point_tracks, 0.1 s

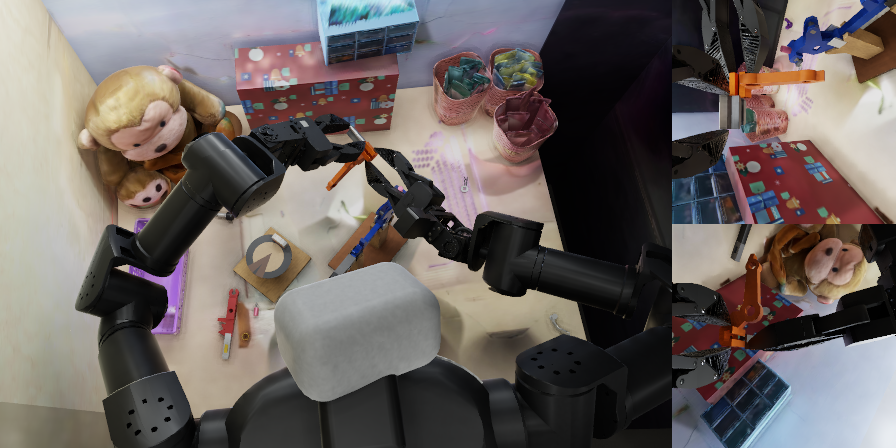R 76 -131 1105, -58 -69 44, 56 -73 -39, 25. L 35 -173 1092, 64 -23 74, -59 -77 27, 42. Camera 1266, -2 -35 -93
0: (413.0, 197.8, 1.052)
1: (367.5, 166.3, 1.114)
2: (380.9, 148.6, 1.096)
10: (313.1, 142.8, 1.004)
11: (344.7, 123.9, 1.100)
12: (363.4, 146.8, 1.084)

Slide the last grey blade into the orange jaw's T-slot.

0: (412.9, 197.9, 1.053)
1: (371.1, 161.5, 1.109)
2: (377.1, 153.6, 1.102)
10: (314.0, 142.9, 1.002)
11: (346.5, 125.3, 1.099)
12: (363.9, 146.8, 1.083)
